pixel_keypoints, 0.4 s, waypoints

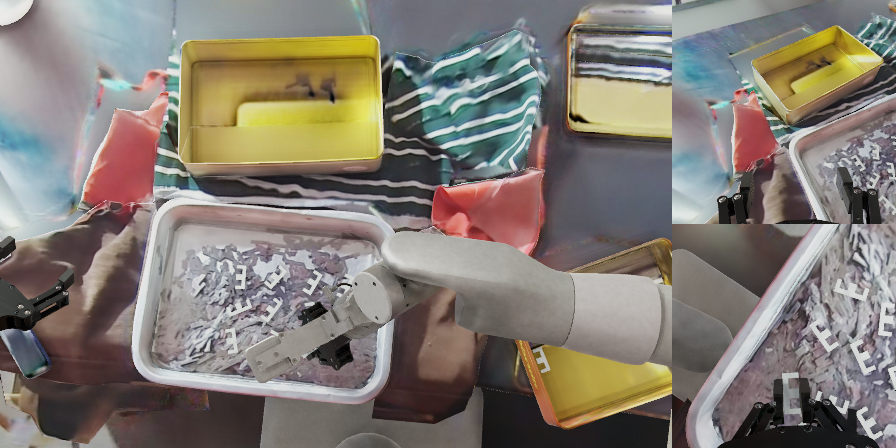R -33 168 920, -40 42 82, -52 -84 18, 13. L -328 46 730, 39 -60 70, 89 45 -11, 71. Camera 1000, 0 -21 -98

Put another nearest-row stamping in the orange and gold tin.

R643645474603703478589678477
